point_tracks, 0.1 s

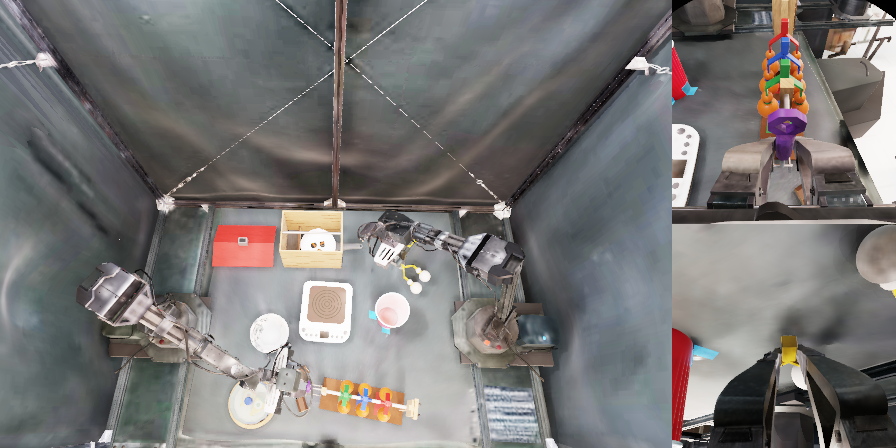R 203 125 1240, 28 62 73, 62 -70 36, 9. L -69 421 1013, 78 42 47, -18 87 -46, 14. Camera 1233, 2 -43 -90
0: (393.7, 241.1, 1.152)
1: (397.7, 267.0, 1.234)
2: (402.9, 260.2, 1.245)
10: (269.5, 376.4, 0.956)
11: (307.9, 394.2, 1.005)
12: (310.7, 380.4, 1.021)

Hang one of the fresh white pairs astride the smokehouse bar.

0: (398.2, 237.9, 1.119)
1: (400.5, 262.8, 1.207)
2: (403.9, 258.0, 1.215)
10: (270.5, 376.6, 0.956)
11: (309.3, 391.9, 1.008)
12: (311.0, 383.5, 1.017)
